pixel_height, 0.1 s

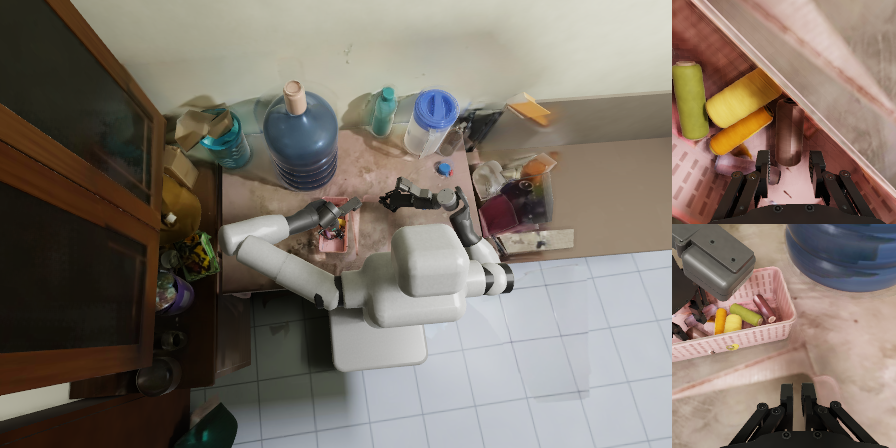R 179 1272 482, -82 53 22, 26 0 97, 7. L 9 1373 378, 13 99 4, 67 -6 -74, 30. Camera 1419, 0 96 29, 100 0 0

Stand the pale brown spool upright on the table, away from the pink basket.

R381200148500500500499 L337234037500500500501
